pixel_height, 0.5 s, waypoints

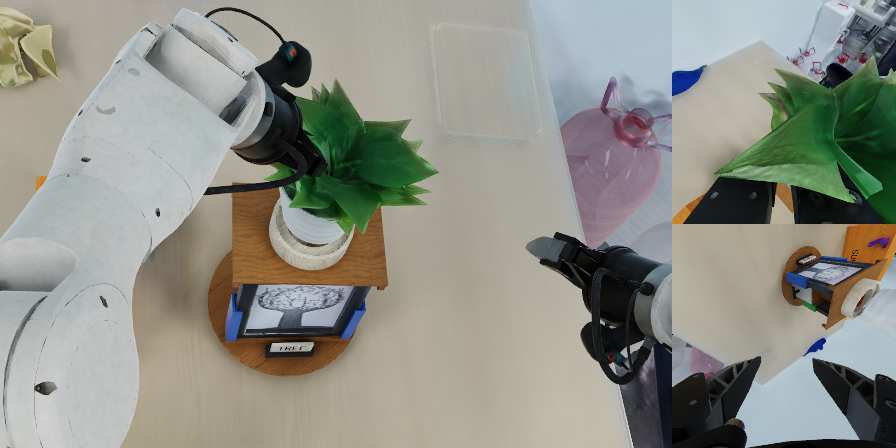R 420 852 439, -34 74 58, -85 -51 15, 66. L 109 802 521, 49 80 33, 71 -15 -69, 4. Camera 1170, 17 87 47, 98 -19 0

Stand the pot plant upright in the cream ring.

R556257318500500500501 L296150360500500499496
